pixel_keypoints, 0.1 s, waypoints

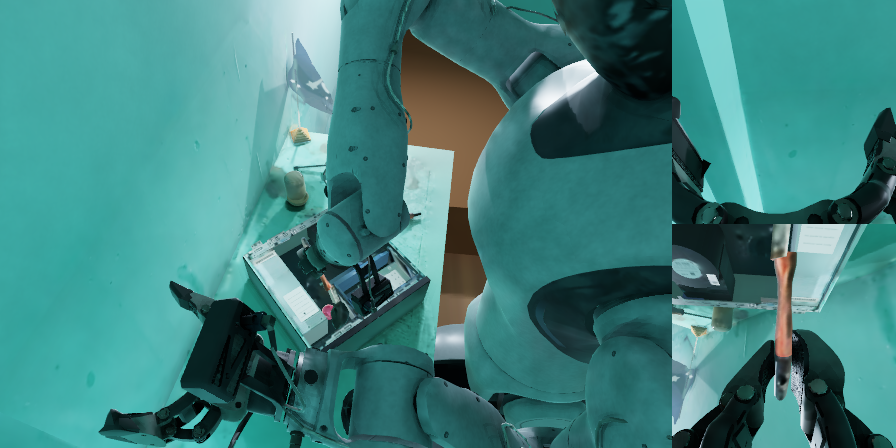R -37 66 758, -28 27 92, -75 53 -39, 12. L -185 117 389, -97 -23 -3, 16 -77 61, 121. Camera 857, 0 -62 -79

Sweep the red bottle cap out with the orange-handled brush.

R499528516483543511475552517 L428729503333589500265809501
